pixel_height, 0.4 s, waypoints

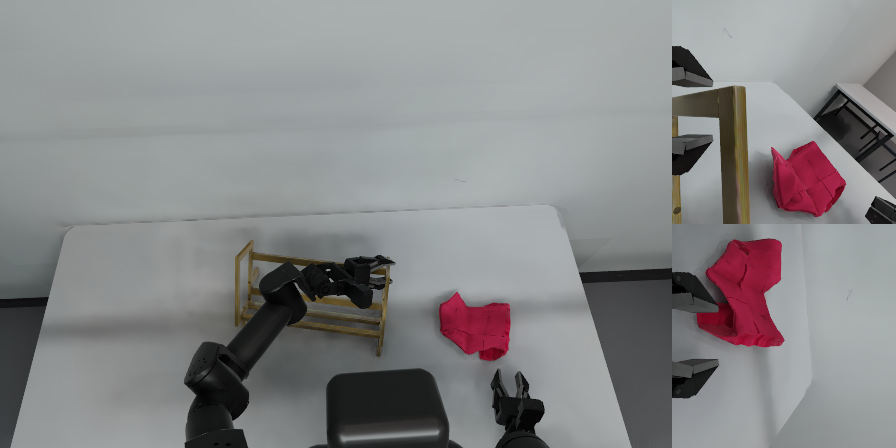R 427 1265 220, 13 36 92, 99 0 -14, 44. L 121 1164 472, 87 41 28, -11 72 -69, 45. Camera 1348, -1 88 47, 100 1 0

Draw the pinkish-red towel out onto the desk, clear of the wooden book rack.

R508377083500500500501 L388271188501499499514
